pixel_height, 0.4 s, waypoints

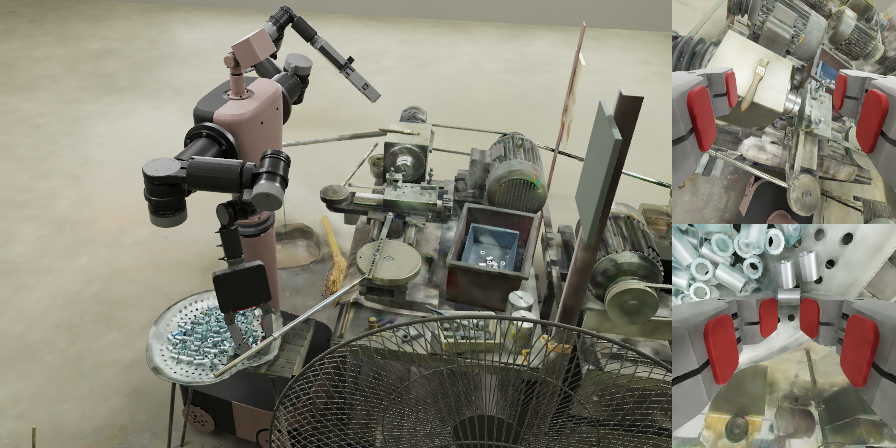R -223 1295 1241, 18 93 -32, 96 -8 28, 23. L 137 864 2047, 73 63 -27, -2 -38 -93, 106. Camera 1318, 0 56 83, 100 0 0

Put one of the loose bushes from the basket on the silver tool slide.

R256342069500500500499 L375098454500500500501
